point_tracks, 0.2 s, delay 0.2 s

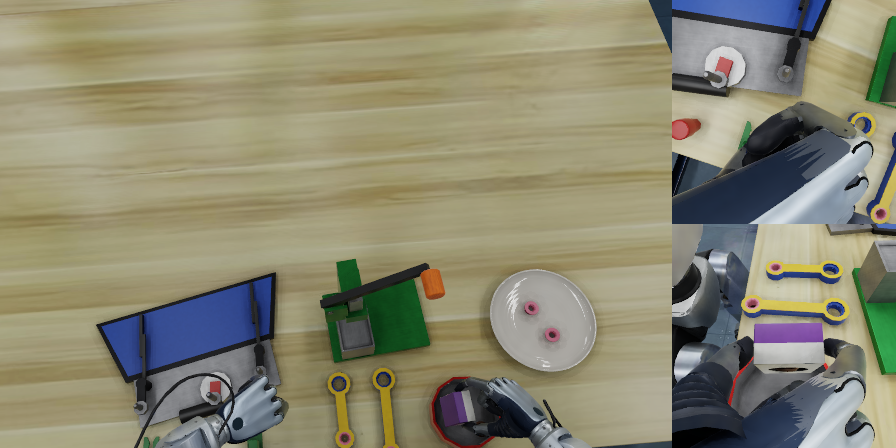R 205 290 870, -77 35 53, -13 -90 41, 46, tips 15 67 138, 16 126 135, -1 78 86, -15 79 84, -29 84 78. L -114 282 859, -4 15 99, 91 -41 10, 28, tips -6 78 133, -8 120 132, 4 82 83, 18 84 81, 32 88 73. Camera 1030, -2 -43 -90
0: (540.2, 394.9, 0.806)
1: (470.9, 430.9, 0.856)
2: (461.7, 387.4, 0.883)
3: (0.015, 0.067, 0.138)
4: (0.016, 0.126, 0.135)
5: (-0.001, 0.078, 0.086)
6: (-0.015, 0.079, 0.084)
7: (-0.029, 0.084, 0.078)
10: (254.5, 420.7, 0.741)
11: (276.6, 398.5, 0.862)
12: (248.1, 412.3, 0.857)
13: (-0.006, 0.078, 0.133)
14: (-0.008, 0.120, 0.132)
15: (0.004, 0.082, 0.083)
16: (0.018, 0.084, 0.081)
17: (0.032, 0.088, 0.073)

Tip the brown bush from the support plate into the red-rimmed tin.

0: (552.5, 414.1, 0.828)
1: (471.3, 416.0, 0.872)
2: (471.3, 402.8, 0.880)
3: (0.015, 0.066, 0.138)
10: (254.4, 420.5, 0.741)
11: (277.5, 397.9, 0.862)
12: (246.8, 412.8, 0.857)
13: (-0.006, 0.079, 0.133)
